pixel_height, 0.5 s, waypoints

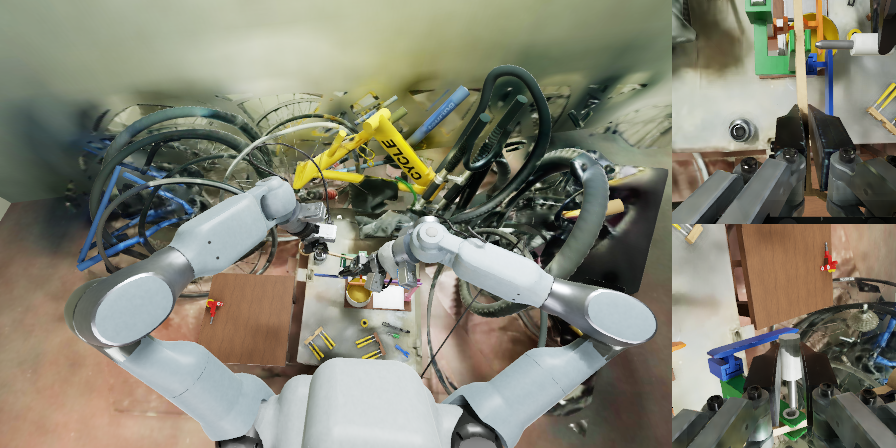R 9 884 287, -71 71 -3, -71 -70 8, 13. L -37 864 350, 37 93 -5, -10 -2 -99, 6. Camera 1187, -1 89 46, 100 1 0

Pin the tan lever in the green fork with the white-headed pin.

R343274301499498500499 L328252323500500500497
